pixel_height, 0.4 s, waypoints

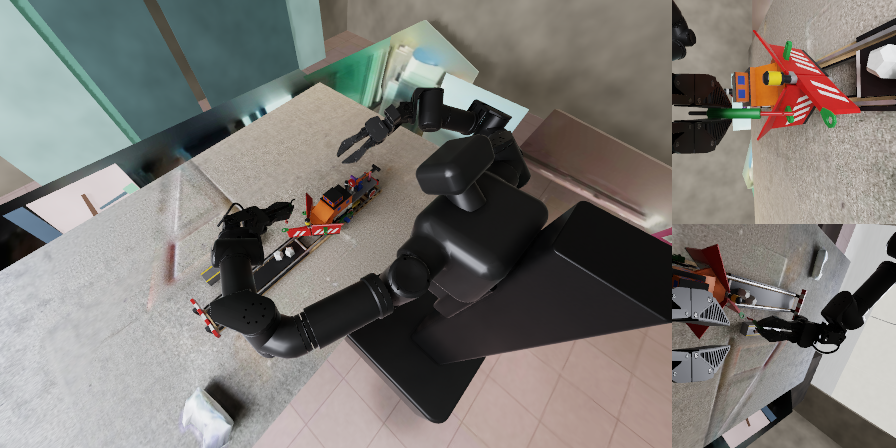R 17 660 675, -79 43 -43, -60 -42 68, 24. L -177 778 546, 61 44 66, -72 -5 69, 12. Camera 996, -1 85 52, 100 1 0

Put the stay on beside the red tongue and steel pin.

R343157335500500500501 L286212187491499503488
